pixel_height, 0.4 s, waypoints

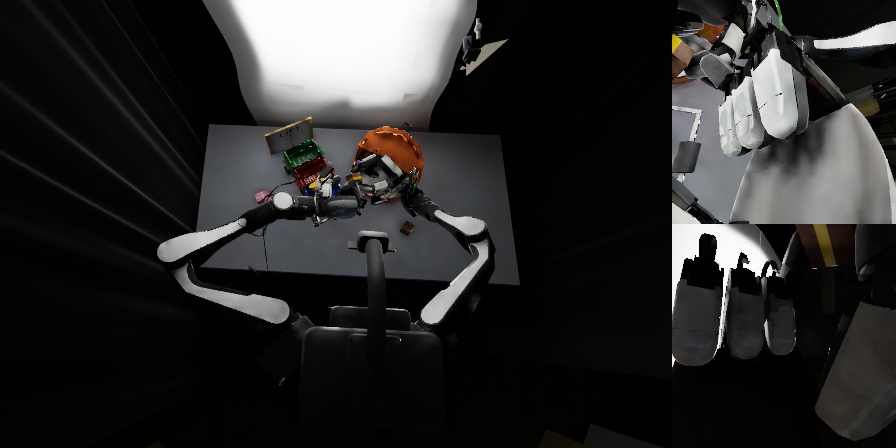R 84 989 483, -86 -34 -38, 30 26 -92, 34, tips 31 105 75, 33 44 81, 25 75 10, 40 75 -2, 55 74 -17. L 51 942 445, 16 77 61, 94 6 -33, 43, tips 33 -108 71, 35 -40 74, 16 -73 11, 30 -72 -4, 44 -72 -18. Camera 1192, 1 95 31, 100 -2 0

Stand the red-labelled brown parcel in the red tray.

R357179203479504497483t500500500i500500500 L351182241508500505506t500501500i500499500
